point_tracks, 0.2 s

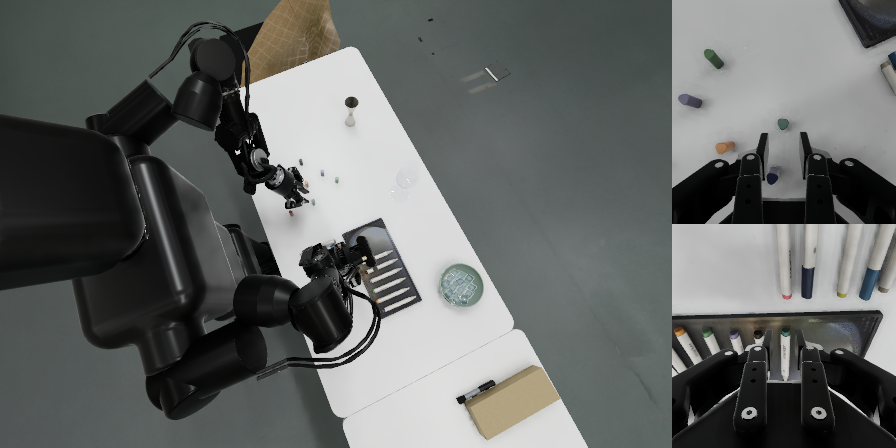R 58 126 950, 31 14 94, -37 -89 25, 24. L -100 -90 999, 44 25 86, -2 96 -27, 30. Camera 1012, 0 -27 -96
0: (343.6, 264.0, 0.837)
1: (357.4, 271.3, 0.945)
2: (352.0, 258.2, 0.956)
10: (283.4, 182.8, 0.895)
11: (304.7, 203.7, 0.992)
12: (305.5, 189.2, 1.005)

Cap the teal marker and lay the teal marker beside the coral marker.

0: (343.5, 263.4, 0.838)
1: (359.5, 269.8, 0.943)
2: (354.0, 256.5, 0.955)
10: (283.4, 182.7, 0.895)
11: (304.7, 203.6, 0.992)
12: (305.5, 189.1, 1.005)
